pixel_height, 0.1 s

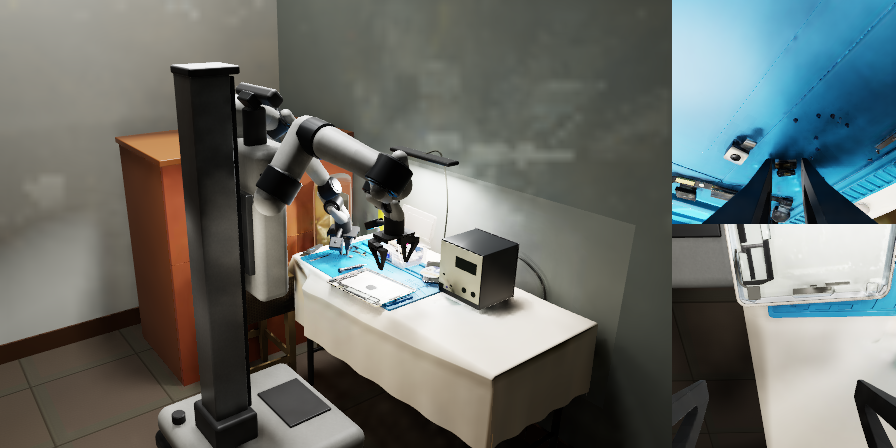R 161 687 1569, 1 100 0, 82 -1 58, 89. L 29 820 1963, 5 98 20, -96 -1 28, 18. Camera 832, 0 34 94, 100 0 0

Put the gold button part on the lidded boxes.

R393262145500500500499 L345252011500500499489
